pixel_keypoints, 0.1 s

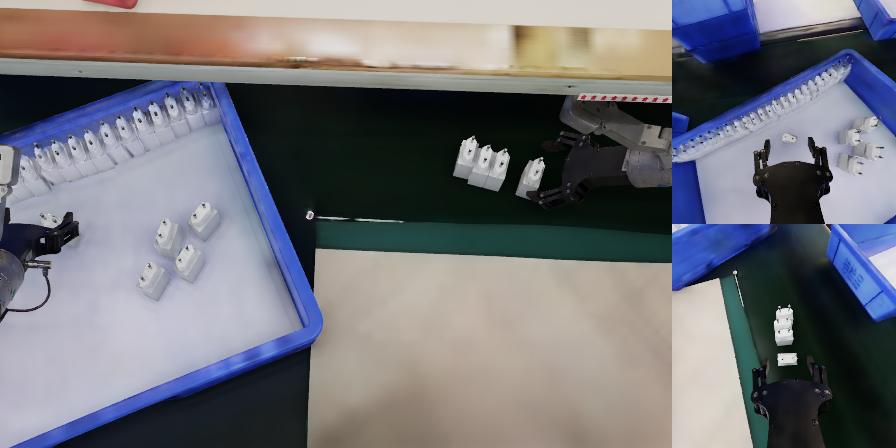R 286 -72 1125, -63 1 77, 34 -89 29, 70. L -372 -4 1026, -4 -41 91, 99 8 7, 70. Camera 1102, 0 -32 -95

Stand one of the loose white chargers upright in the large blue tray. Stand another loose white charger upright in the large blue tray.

R778425526692478524710390525 L170560500241499500163491500
